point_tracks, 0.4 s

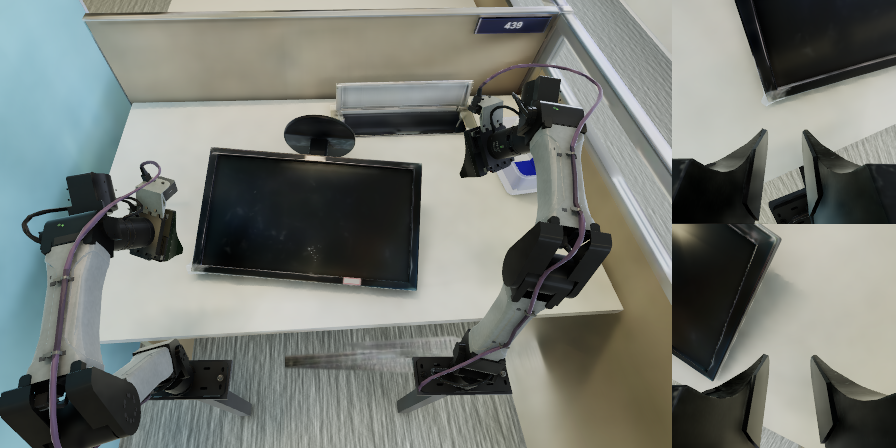R 309 -127 836, -39 1 92, 86 -35 37, 37. L -348 46 773, 26 -4 96, 93 26 -24, 31. Camera 870, 2 -52 -85
0: (514.4, 159.9, 0.726)
1: (461.4, 172.6, 0.826)
2: (479.3, 165.3, 0.847)
10: (125.5, 252.1, 0.657)
11: (181.8, 248.9, 0.767)
12: (162.1, 242.4, 0.779)

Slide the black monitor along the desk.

0: (502.8, 156.8, 0.794)
1: (451.7, 166.5, 0.883)
2: (461.7, 158.4, 0.903)
10: (140.4, 275.4, 0.697)
11: (194.9, 263.9, 0.799)
12: (182.6, 256.1, 0.811)
